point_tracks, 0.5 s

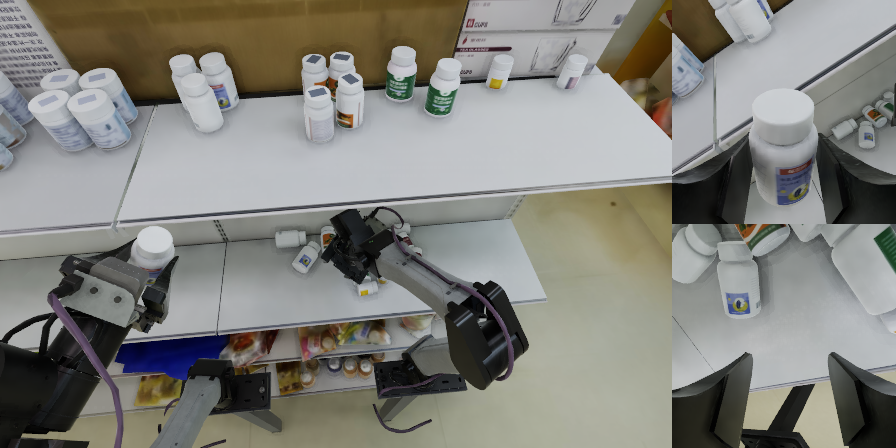R 4 107 895, -21 10 97, 80 59 11, 63. L -238 40 453, 27 -81 51, 87 43 22, 49. Camera 911, -1 -57 -82
0: (348.9, 266.4, 0.778)
1: (324.5, 256.3, 0.890)
2: (350.2, 274.9, 0.899)
10: (94.2, 346.6, 0.391)
11: (178.3, 265.5, 0.460)
12: (125.7, 243.5, 0.445)

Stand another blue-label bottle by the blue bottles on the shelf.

0: (329.1, 253.6, 0.817)
1: (305.2, 245.0, 0.925)
2: (329.5, 264.1, 0.938)
10: (72.9, 316.6, 0.354)
11: (134.5, 212.9, 0.397)
12: (109.3, 206.4, 0.393)
